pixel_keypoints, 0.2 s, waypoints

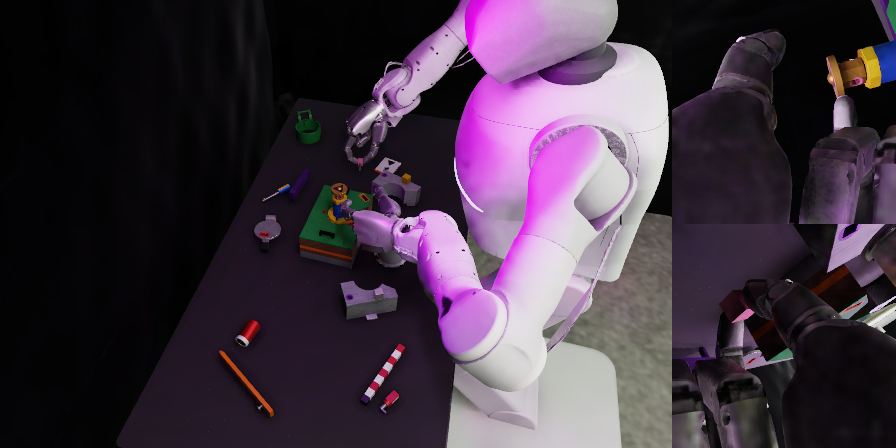R 67 -170 1445, -4 94 33, 100 7 -7, 11, tips -44 -84 196, -43 -101 195, -28 -77 98, -6 -78 91, 12 -85 82. L 62 -58 1188, -8 -53 84, -85 47 22, 53, tips -53 66 198, -51 129 199, -26 79 99, -6 81 93, 13 87 83. Camera 994, 0 -69 -72

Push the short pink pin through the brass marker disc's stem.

R527333492521400492528401492 L535504500512474501542448499t500501500i500499500
